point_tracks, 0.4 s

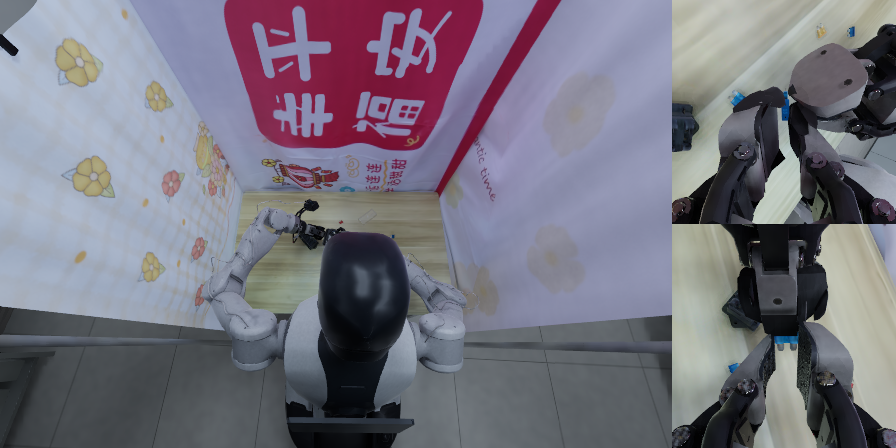R -34 49 1254, -76 -18 62, 30 -95 8, 15. L -55 45 1250, 74 26 62, 62 11 -78, 4. Camera 1303, -1 -38 -92
0: (350.0, 241.4, 1.179)
1: (327.0, 239.1, 1.252)
2: (329.4, 231.5, 1.255)
10: (300.8, 227.3, 1.176)
11: (324.9, 234.6, 1.241)
12: (321.8, 233.9, 1.260)

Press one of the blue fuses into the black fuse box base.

0: (352.4, 242.8, 1.170)
1: (328.8, 242.2, 1.243)
2: (331.9, 231.1, 1.246)
10: (300.2, 226.0, 1.173)
11: (323.3, 234.6, 1.242)
12: (320.5, 233.9, 1.258)
